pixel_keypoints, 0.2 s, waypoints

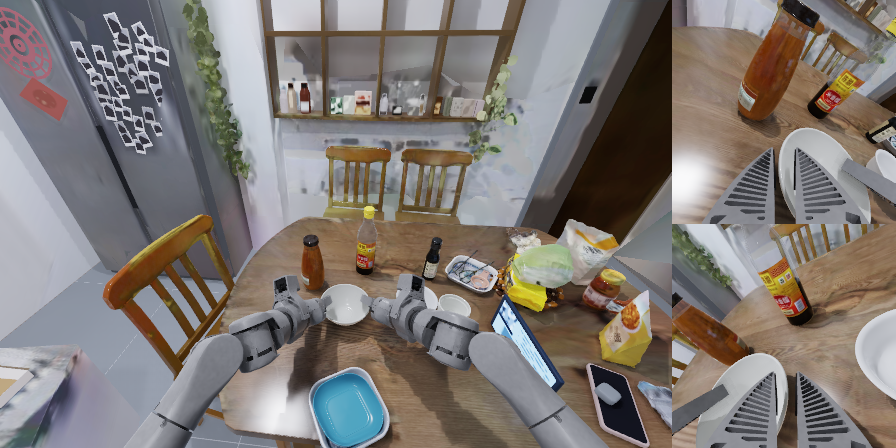R 94 221 788, -33 7 94, 88 37 29, 25. L -35 223 787, 32 7 94, 88 -38 -27, 26. Base. Camera 671, 0 -84 -54

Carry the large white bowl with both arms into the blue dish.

R552629504524612502539619505 L471630504496613503482620503 B500500500
